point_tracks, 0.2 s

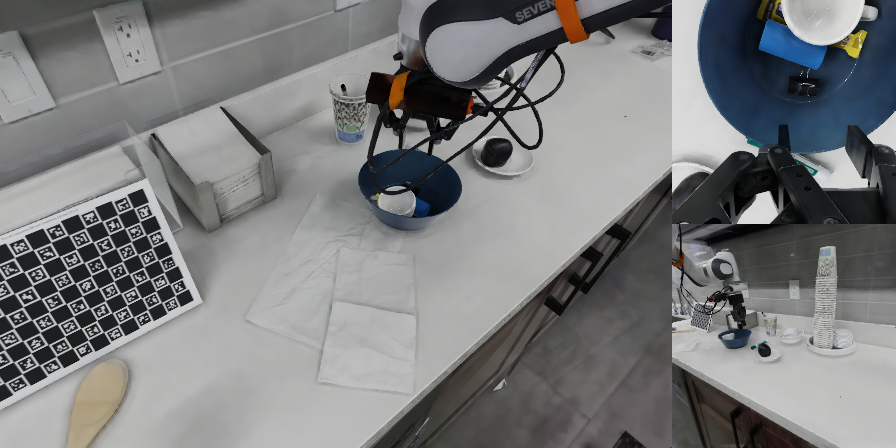R 138 -136 776, 5 60 80, -94 -25 25, 47. Camera 592, 1 -67 -74
0: (423.7, 85.5, 0.680)
1: (435.8, 148.5, 0.768)
2: (397.6, 140.5, 0.784)

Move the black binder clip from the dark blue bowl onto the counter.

0: (422.9, 94.0, 0.673)
1: (434.1, 157.0, 0.761)
2: (396.8, 145.6, 0.781)
